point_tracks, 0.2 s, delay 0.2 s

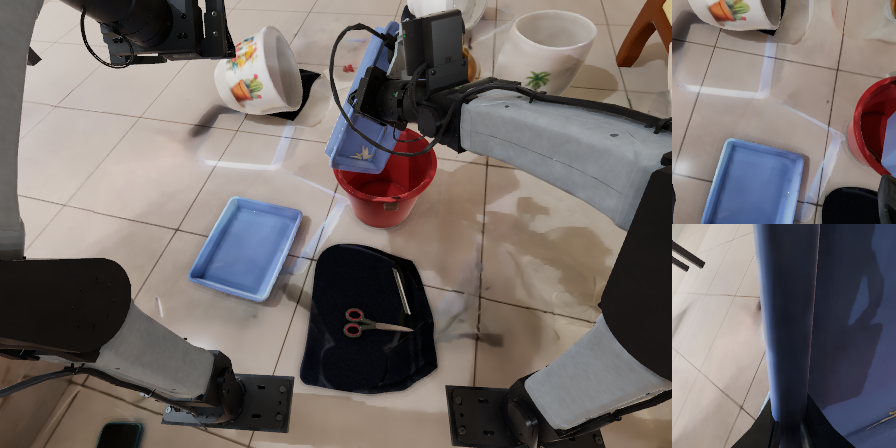R 35 -217 539, -54 -34 77, 79 12 61, 10. L -193 -234 417, 10 -17 98, 99 0 -10, 98. Camera 712, -9 -52 -85
0: (405.5, 101.7, 0.447)
1: (349.8, 96.2, 0.530)
2: (362.4, 102.3, 0.548)
10: (124.8, 2.8, 0.299)
11: (235.4, 48.0, 0.411)
12: (152.7, 53.0, 0.423)

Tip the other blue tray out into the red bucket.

0: (428.6, 145.3, 0.452)
1: (374.9, 116.7, 0.524)
2: (382.0, 121.2, 0.538)
10: (124.9, 2.5, 0.299)
11: (235.6, 47.8, 0.411)
12: (152.6, 52.8, 0.423)
